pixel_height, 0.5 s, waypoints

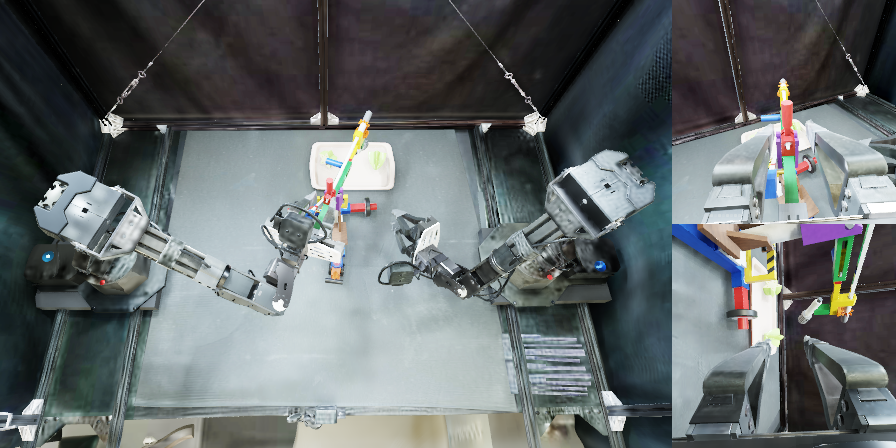R 148 852 403, -59 24 77, 0 -95 30, 28. L -14 720 379, 36 5 93, 93 -3 -36, 30. Camera 974, 1 91 42, 100 -2 0

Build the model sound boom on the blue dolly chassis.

R396219122500500500501 L330184254500501500501
